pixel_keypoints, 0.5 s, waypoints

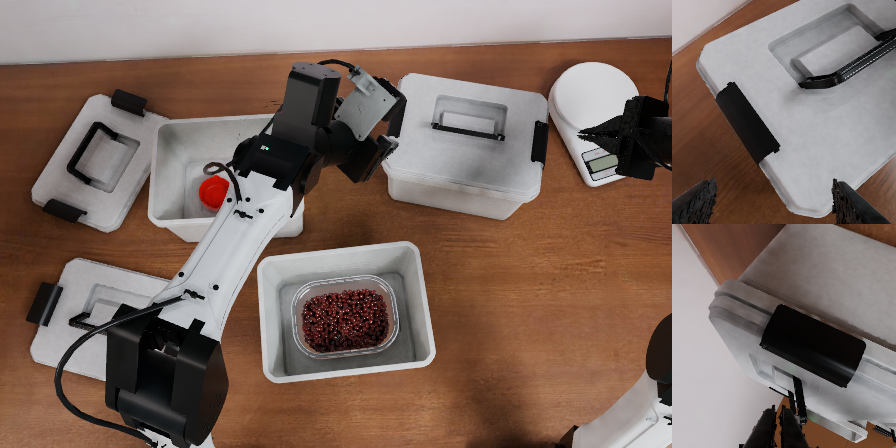R 354 -126 791, -55 -19 81, -15 98 13, 0. L 62 -129 800, 62 -24 75, 65 69 -33, 52. Camera 913, -4 -33 -94

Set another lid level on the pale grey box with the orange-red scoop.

R779356452692347455697366464 L396471462471456481424445492
